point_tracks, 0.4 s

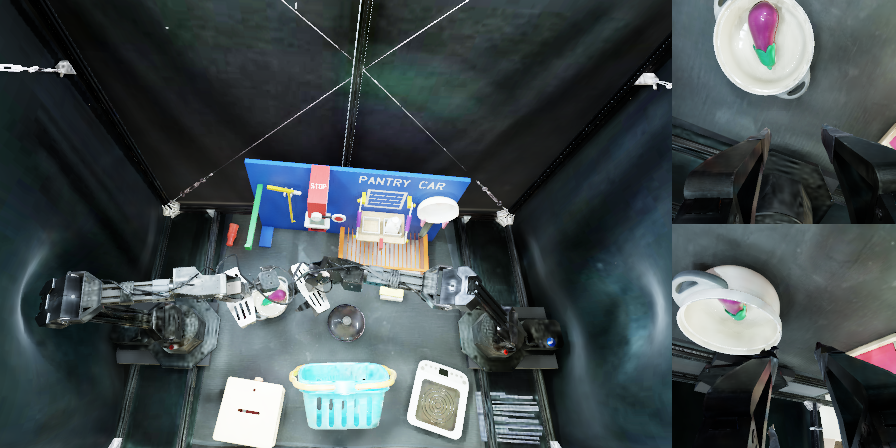R -119 231 1140, -42 55 72, 52 80 -31, 28. L -245 226 1086, 10 38 92, 41 83 -39, 39. Camera 1244, 5 -44 -89
0: (310.5, 285.4, 1.053)
1: (291.1, 296.6, 1.147)
2: (299.1, 310.7, 1.132)
10: (232.4, 296.5, 0.975)
11: (250.8, 315.4, 1.074)
12: (244.0, 296.1, 1.097)

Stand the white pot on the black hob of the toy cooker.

0: (307.0, 284.9, 1.072)
1: (285.4, 297.9, 1.157)
2: (292.3, 311.6, 1.141)
10: (232.3, 296.4, 0.975)
11: (250.8, 315.3, 1.074)
12: (244.0, 296.1, 1.097)
